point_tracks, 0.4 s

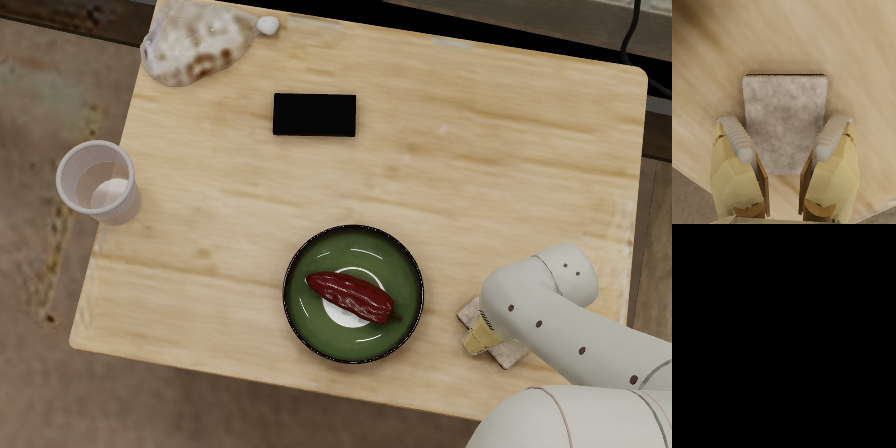R 231 143 1223, -1 27 96, 76 -62 18, 89. Camera 1233, 0 -27 -96
0: (516.4, 309.8, 1.107)
1: (470.3, 349.7, 1.213)
2: (526.5, 300.3, 1.233)

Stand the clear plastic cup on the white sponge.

0: (470.4, 279.0, 1.067)
1: (440.9, 310.3, 1.177)
2: (471.2, 284.9, 1.187)
